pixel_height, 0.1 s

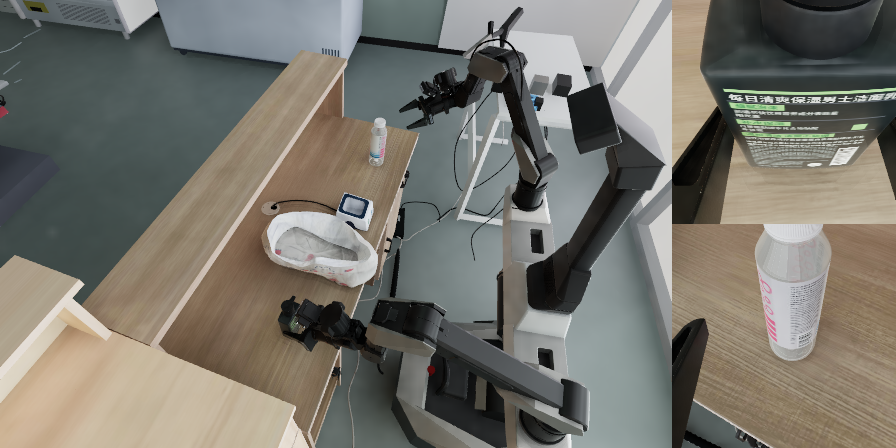R 237 796 1095, -92 35 -15, -16 1 99, 90. L -114 915 406, -83 40 39, 42 0 91, 62. Camera 982, -1 78 62, 100 1 0

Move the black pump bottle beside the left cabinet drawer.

R406118186500500500501 L281342073501506502459
